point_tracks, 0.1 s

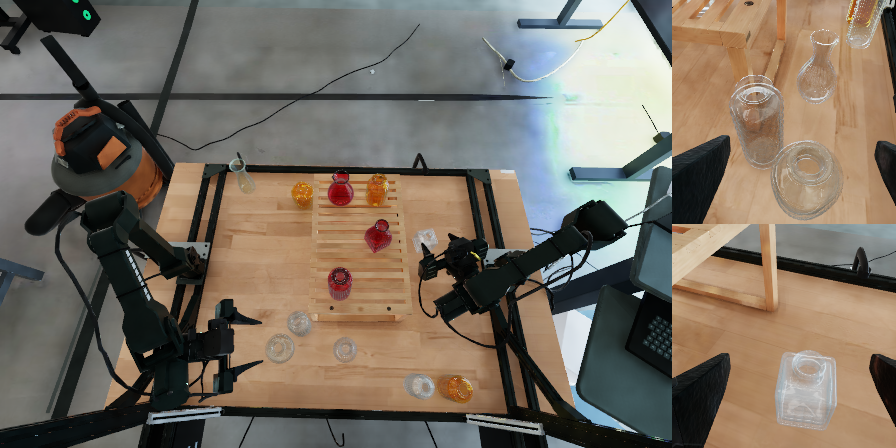R 279 50 849, -31 -60 73, 94 -30 15, 79. L -180 270 704, 84 12 52, 13 90 -41, 79. Camera 927, 0 -42 -91
0: (464.5, 273.5, 0.761)
1: (421.3, 247.8, 0.841)
2: (453.4, 236.5, 0.856)
10: (200.5, 347.1, 0.641)
11: (257.6, 365.8, 0.684)
12: (256.4, 320.0, 0.725)

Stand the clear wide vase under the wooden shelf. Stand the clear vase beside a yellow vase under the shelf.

0: (462.9, 276.7, 0.766)
1: (421.2, 249.3, 0.846)
2: (453.8, 239.1, 0.860)
10: (198.5, 349.6, 0.643)
11: (255.8, 368.0, 0.685)
12: (254.4, 321.7, 0.727)
